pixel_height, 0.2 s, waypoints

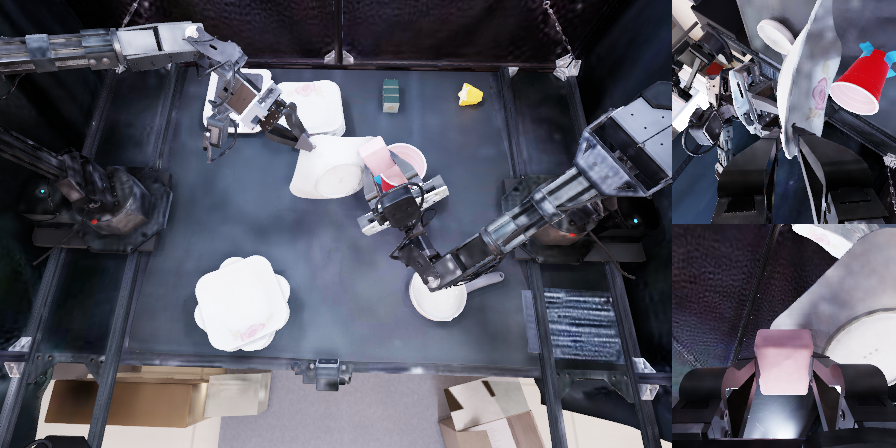R 69 578 330, -38 -2 92, -87 35 -35, 35. L -53 543 342, 70 55 -46, 3 62 78, 8. Camera 805, -1 94 35, 100 1 0

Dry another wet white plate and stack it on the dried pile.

R389153230501502498465 L308145262500500500492
